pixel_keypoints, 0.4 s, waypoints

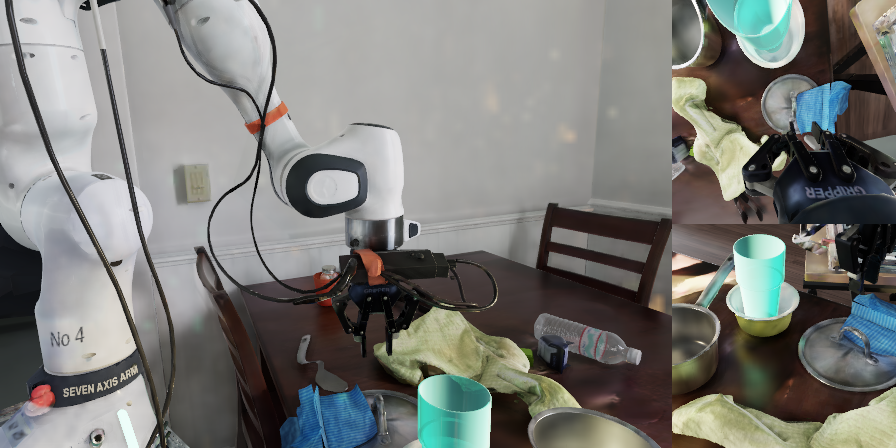R 65 198 673, 4 98 20, -100 6 -7, 37. Camera 475, -4 -98 -20

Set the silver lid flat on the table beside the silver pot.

R540576498558681497526684498
